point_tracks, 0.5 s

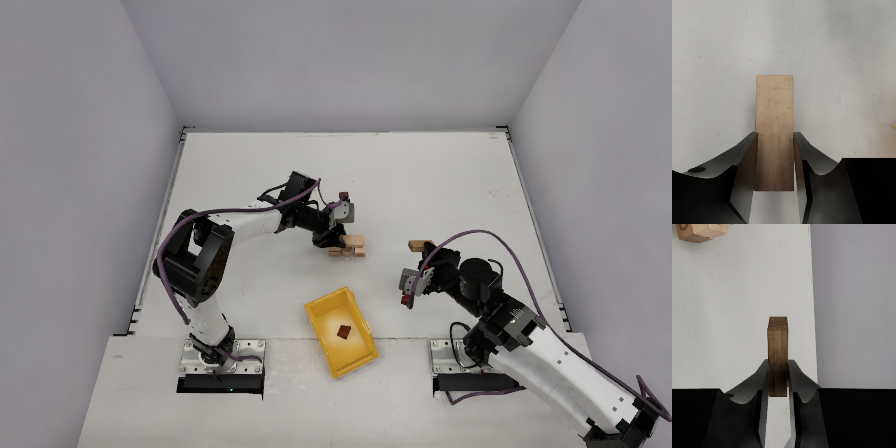R 218 62 880, -55 -46 69, 9 -86 -50, 15. L 17 38 986, 85 30 44, -4 86 -51, 30. Camera 963, 0 -50 -87
0: (467.7, 278.4, 0.796)
1: (426.0, 255.8, 0.889)
2: (429.1, 243.8, 0.871)
10: (302.7, 224.7, 0.933)
11: (342.3, 246.5, 0.973)
12: (342.8, 230.1, 0.998)

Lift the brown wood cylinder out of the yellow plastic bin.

0: (467.8, 278.5, 0.797)
1: (426.7, 253.5, 0.885)
2: (428.5, 246.6, 0.875)
10: (304.2, 225.0, 0.940)
11: (343.4, 241.6, 0.989)
12: (343.6, 235.0, 0.999)
